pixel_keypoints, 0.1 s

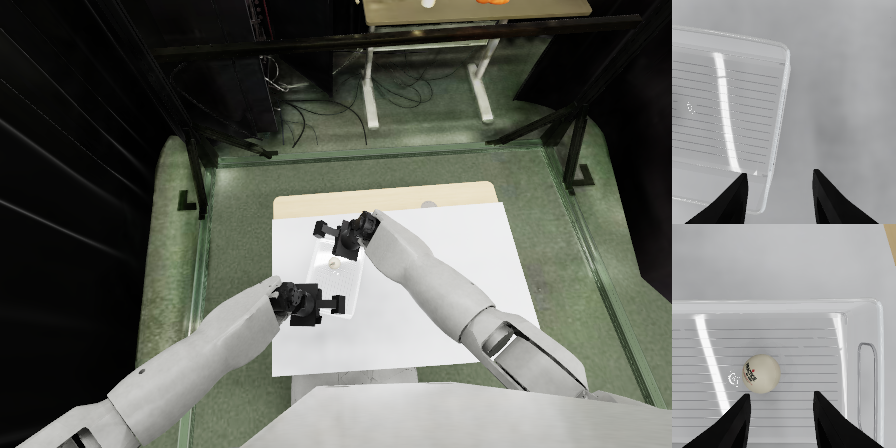R 4 70 984, -39 29 87, 22 -89 40, 39. L -48 227 885, 34 35 87, -5 93 -35, 39. Base. Camera 1043, -1 -40 -92

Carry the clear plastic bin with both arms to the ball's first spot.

R525510508503541505508510508 L463614507481645503484607507
